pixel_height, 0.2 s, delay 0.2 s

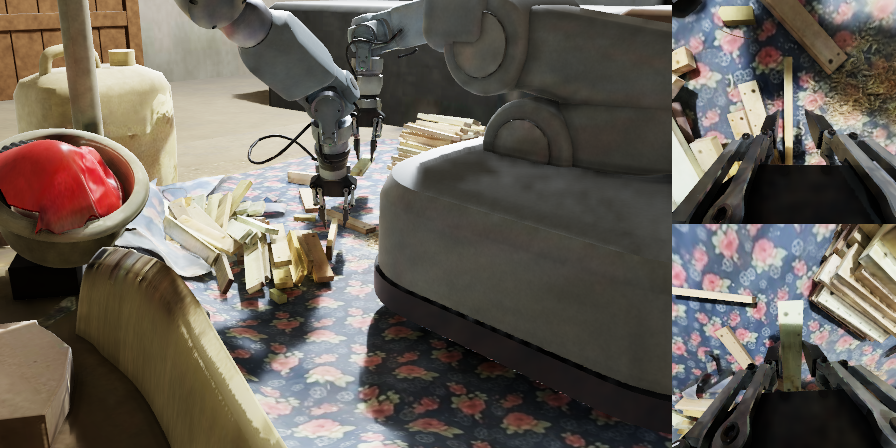R 73 413 1630, -1 100 -5, 97 0 -23, 30. L -1 472 1304, 3 96 29, 100 0 -7, 35. Camera 515, 0 34 94, 100 0 0

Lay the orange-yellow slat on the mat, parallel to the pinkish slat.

R365158102500500500470 L334229034500500500465
